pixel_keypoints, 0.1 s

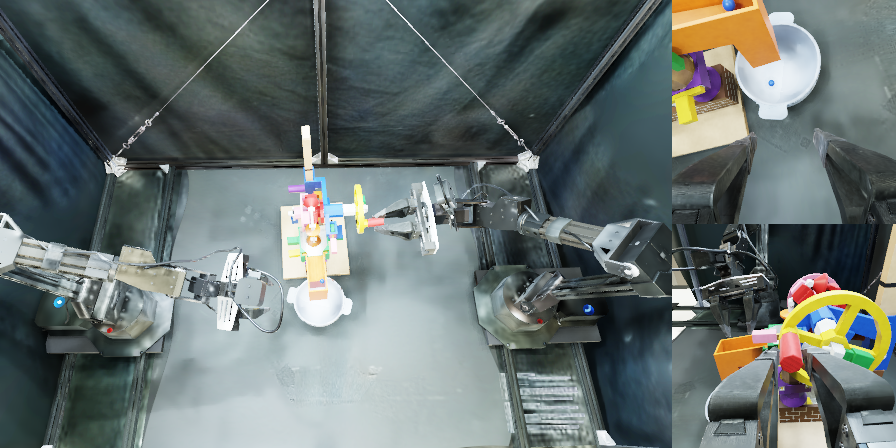R 88 -3 873, -100 8 -6, -10 -89 44, 16. L -149 157 917, 64 25 73, -10 97 -24, 44. Camera 1043, 2 -43 -90

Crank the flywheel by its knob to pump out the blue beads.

R599471489543485490541468486 L386597500430632499434584501
